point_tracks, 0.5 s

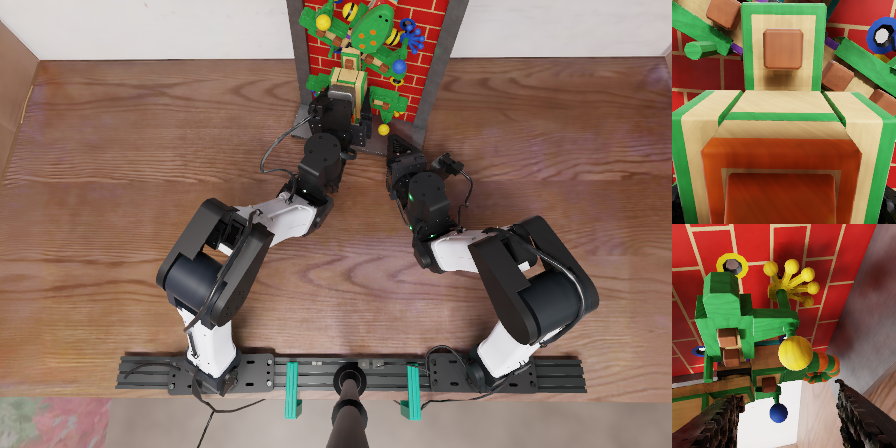R 118 -154 845, -24 -82 52, 6 52 85, 46. L 24 -245 773, 25 -93 26, 96 21 -16, 63. Camera 873, -1 -34 -94
0: (414.0, 194.8, 0.783)
1: (395.1, 136.9, 0.817)
2: (393.1, 158.9, 0.873)
10: (333.2, 149.2, 0.742)
11: (371.1, 95.5, 0.767)
12: (327.6, 88.4, 0.780)

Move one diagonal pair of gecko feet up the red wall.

0: (408.9, 191.2, 0.792)
1: (390.5, 134.1, 0.826)
2: (388.6, 156.2, 0.882)
10: (333.2, 149.2, 0.742)
11: (367.6, 95.0, 0.768)
12: (331.0, 89.0, 0.779)
